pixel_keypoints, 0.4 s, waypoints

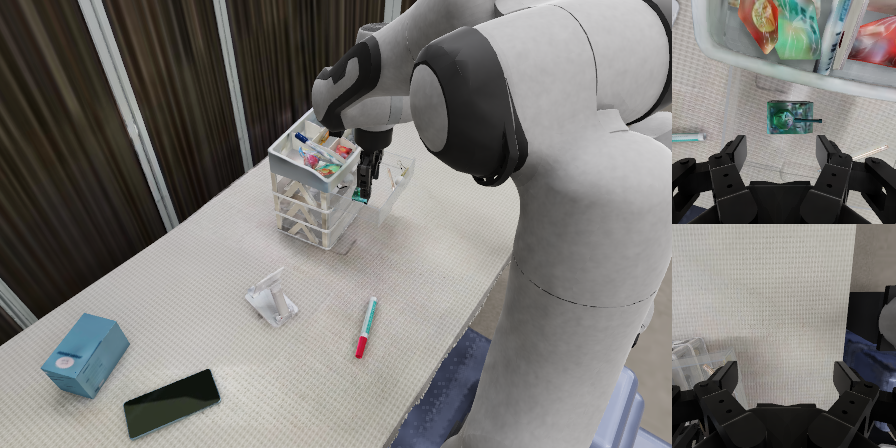R 279 -216 944, 2 73 69, 79 41 -45, 85. L 73 -88 973, 0 72 69, 31 -66 69, 62. Camera 817, 0 -71 -71

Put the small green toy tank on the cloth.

L535382526537431526527468524
